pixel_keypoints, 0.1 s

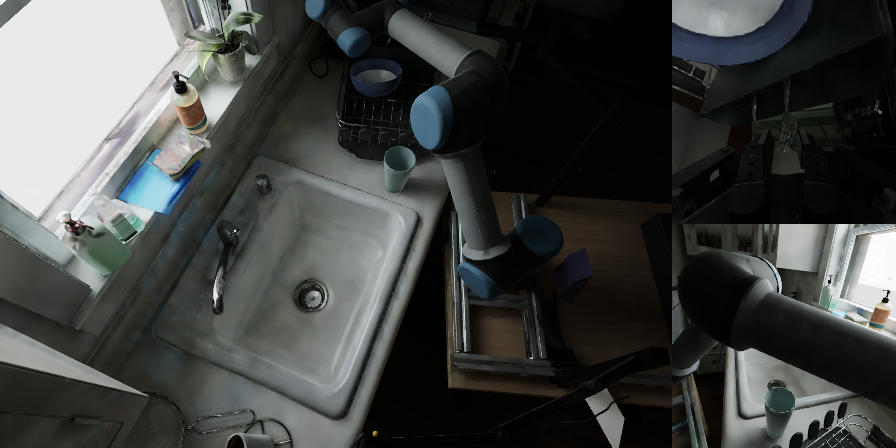R 130 -617 1342, 62 -16 77, -67 -61 42, 26. Camera 1142, 0 -45 -89

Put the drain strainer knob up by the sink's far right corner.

R511205493539222497527214497
